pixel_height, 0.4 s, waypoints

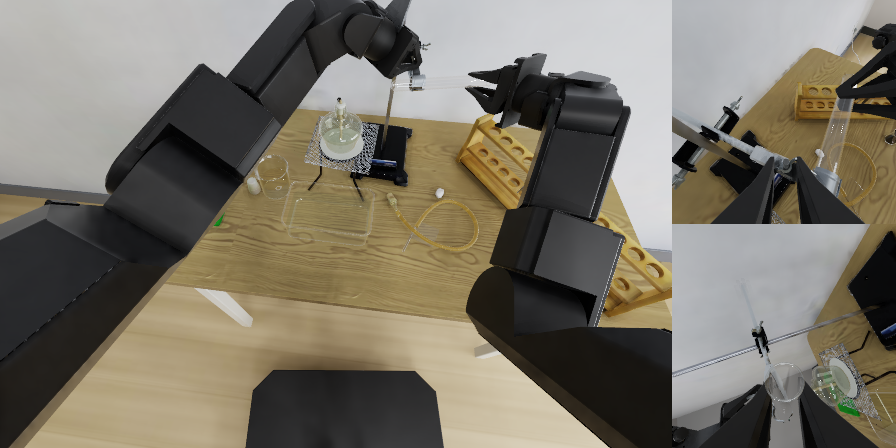R 244 328 484, -56 30 77, 4 94 -34, 19. L 133 302 508, 72 57 40, 48 1 -88, 17. Base. Camera 631, 0 86 51, 100 0 0

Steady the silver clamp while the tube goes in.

R468081304500500500487 L412061326499500500494 B500500500
